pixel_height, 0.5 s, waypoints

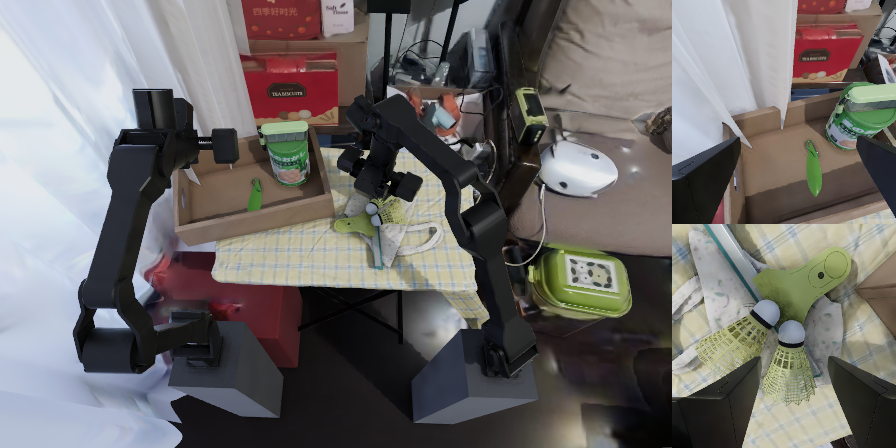R 86 782 538, -5 100 -4, -86 -2 51, 49. L -276 608 542, 2 64 76, 100 -2 -1, 85. Camera 887, -1 87 50, 100 1 0

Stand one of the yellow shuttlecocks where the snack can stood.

R373205051499503493483 L199141279500500500500
